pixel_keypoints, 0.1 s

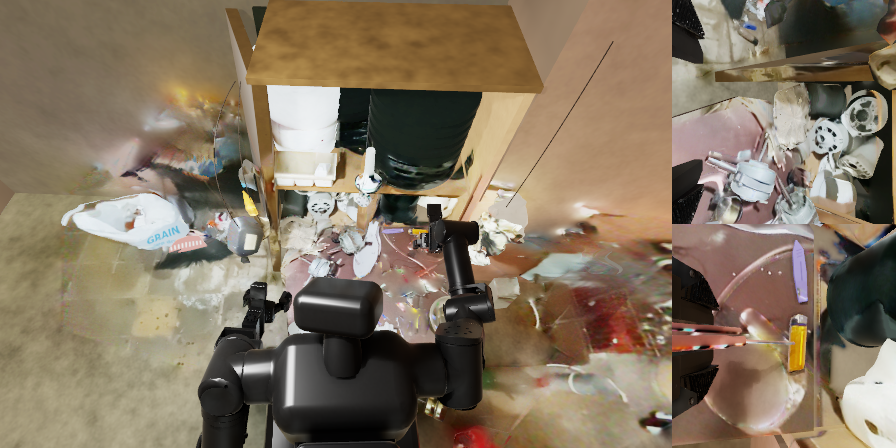R 350 88 1476, 2 18 98, 100 2 -2, 23. L -222 228 1297, 9 -35 93, 99 11 -6, 82. Camera 1389, 0 -55 -83

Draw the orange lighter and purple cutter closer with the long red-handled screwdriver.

R595526499586531499590531500
